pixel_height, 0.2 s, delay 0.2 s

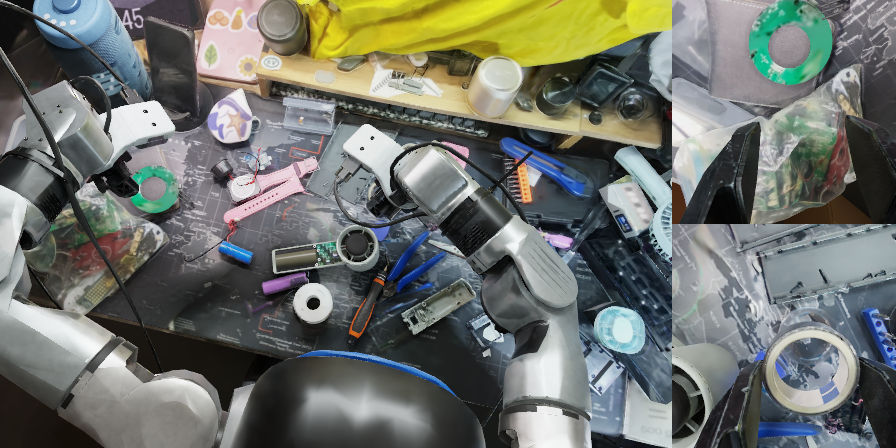R 70 679 227, -20 97 17, 68 1 74, 49. L -284 617 232, -9 100 1, 56 6 -82, 44. Camera 737, 0 96 26, 100 0 0

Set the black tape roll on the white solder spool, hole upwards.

R384195060501500500456 L120178120500500500501
